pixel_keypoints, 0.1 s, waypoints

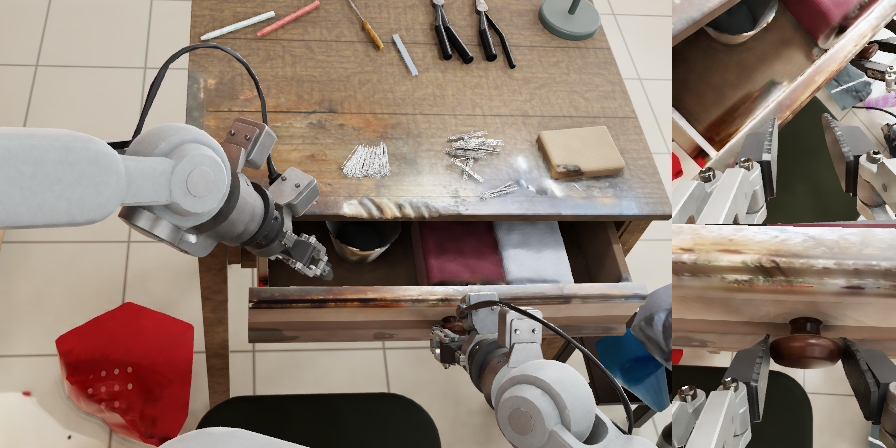R 158 144 1085, -15 -11 98, 99 -5 15, 45. L -23 56 969, 40 36 84, 80 32 -51, 29. Camera 1005, 10 -57 -81

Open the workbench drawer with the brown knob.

R635641528600612528614611522 L437517499499580498465557500
